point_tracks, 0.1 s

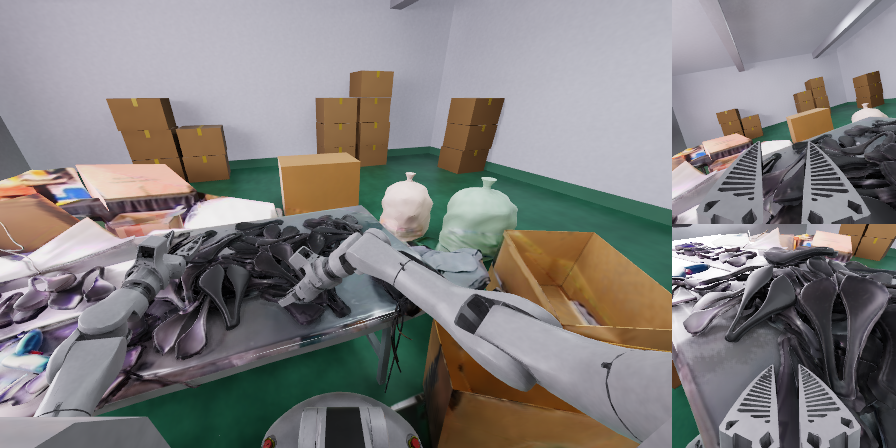R -158 237 789, -62 50 60, 44 -41 80, 36. L -463 41 760, -9 -45 89, 96 19 20, 71. Base. Camera 614, 0 -89 -46
0: (307.4, 284.6, 0.717)
1: (281.3, 303.8, 0.766)
2: (291.7, 292.4, 0.811)
10: (165.7, 260.2, 0.654)
11: (201.6, 240.0, 0.769)
12: (169.7, 234.7, 0.751)
base: (0.000, 0.000, 0.000)

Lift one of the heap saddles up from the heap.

0: (306.2, 285.0, 0.718)
1: (280.1, 304.3, 0.767)
2: (290.9, 292.7, 0.813)
10: (165.8, 260.1, 0.654)
11: (201.6, 240.0, 0.769)
12: (169.9, 234.7, 0.751)
